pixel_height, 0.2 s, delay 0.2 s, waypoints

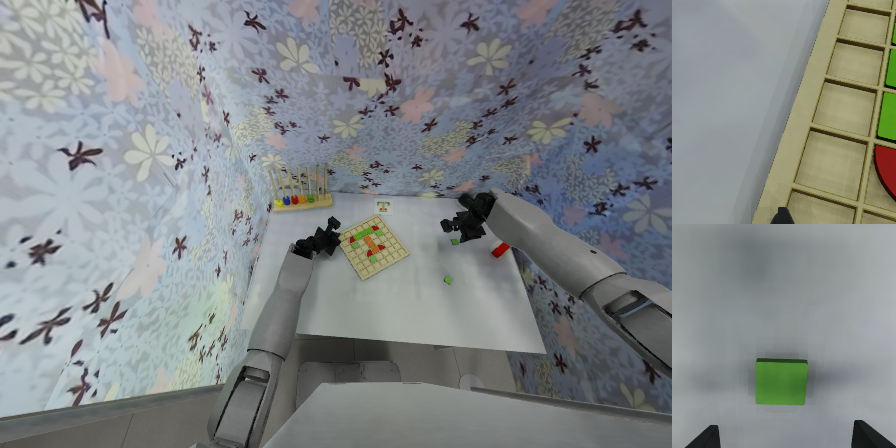R 480 770 433, 1 100 0, -11 0 99, 49. L 8 805 452, 58 55 60, 71 1 -70, 0. Base. Camera 824, 0 85 53, 100 0 0

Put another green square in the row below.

R461236045500502499501 L338238009497500502500 B500499500
